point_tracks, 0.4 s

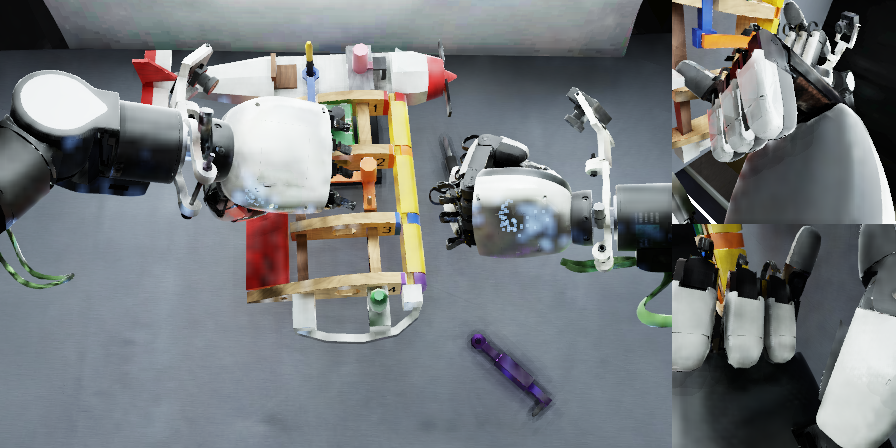R 156 -53 776, -15 -4 99, 98 -12 15, 31, tips 38 100 70, 40 44 76, 25 72 4, 40 72 -9, 54 69 -26. L -54 -22 707, 5 64 77, 100 -7 0, 13, tips 31 -88 67, 31 -50 67, 17 -69 6, 31 -69 -8, 46 -70 -20. Camera 745, 0 -44 -90
0: (531.4, 170.2, 0.658)
1: (460.9, 176.5, 0.773)
2: (506.7, 171.2, 0.780)
3: (0.038, 0.100, 0.070)
4: (0.040, 0.044, 0.076)
5: (0.025, 0.072, 0.004)
6: (0.040, 0.072, -0.009)
7: (0.054, 0.069, -0.026)
10: (264.2, 105.8, 0.615)
11: (296.5, 200.1, 0.707)
12: (262.4, 202.4, 0.707)
13: (0.031, -0.088, 0.067)
14: (0.031, -0.050, 0.067)
15: (0.017, -0.069, 0.006)
16: (0.031, -0.069, -0.008)
17: (0.046, -0.070, -0.020)

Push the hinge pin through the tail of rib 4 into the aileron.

0: (515.0, 177.2, 0.673)
1: (448.4, 180.5, 0.787)
2: (490.7, 173.5, 0.795)
10: (264.4, 105.6, 0.615)
11: (289.9, 200.5, 0.707)
12: (269.0, 201.9, 0.707)
